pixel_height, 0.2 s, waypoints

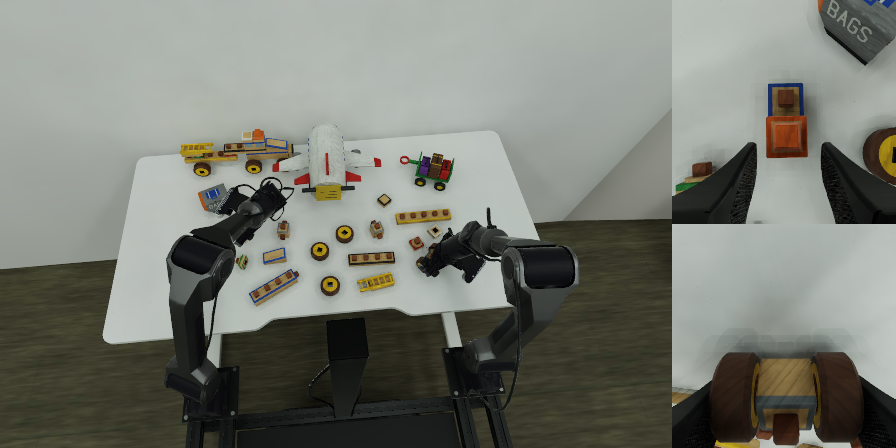R 254 981 452, -24 94 22, -68 0 -73, 75. L -259 938 530, -47 87 17, 33 0 94, 43. Camera 1007, -1 87 50, 100 1 0

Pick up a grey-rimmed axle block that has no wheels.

R432259026500500500513 L244226076499504499501
